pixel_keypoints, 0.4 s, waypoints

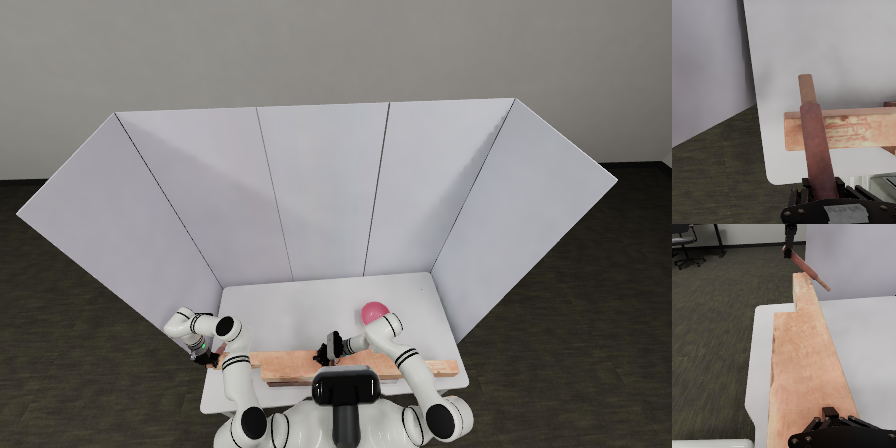R -85 569 1183, -72 47 50, -3 -75 66, 0. L -497 556 1106, 0 76 65, 100 -1 2, 30. Camera 1421, 1 -66 -75

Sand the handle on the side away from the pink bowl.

R501690501481703502481696502 L363689497375709498370710498
